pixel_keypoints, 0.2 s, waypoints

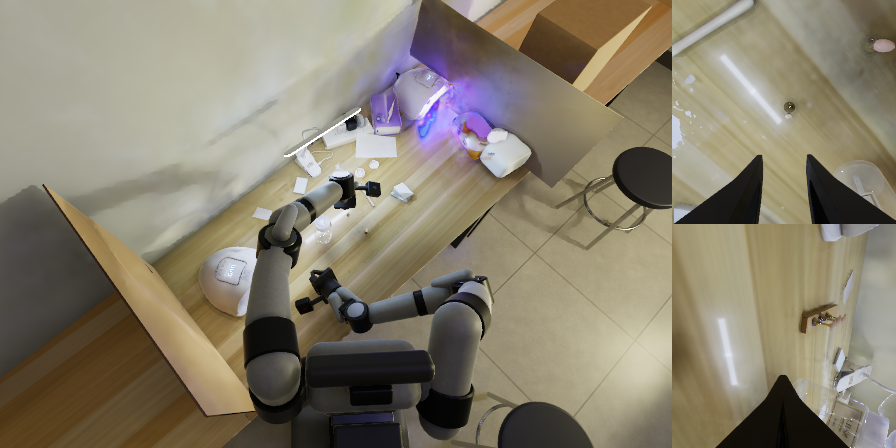R -67 150 1173, -52 -36 78, -34 -75 -57, 0. L 31 -66 1231, 7 36 93, 4 93 -36, 27. Camera 1174, 0 -42 -91

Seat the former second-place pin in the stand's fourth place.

R498602500479576500477570500 L509456532512492527511468530
